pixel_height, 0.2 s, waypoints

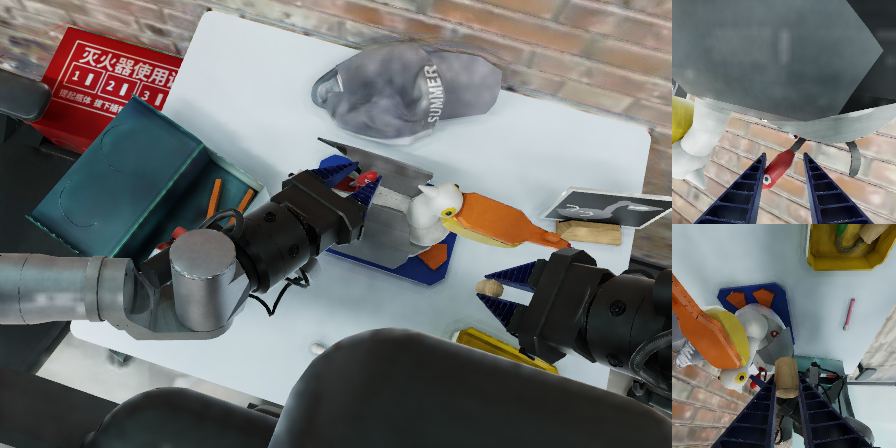R 182 661 97, -43 85 30, -44 9 -89, 22. L 39 727 263, 64 48 60, -76 26 60, 39. Camera 872, 0 97 26, 100 0 0

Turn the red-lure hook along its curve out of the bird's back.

R490289210500500500478 L361172154492490488495
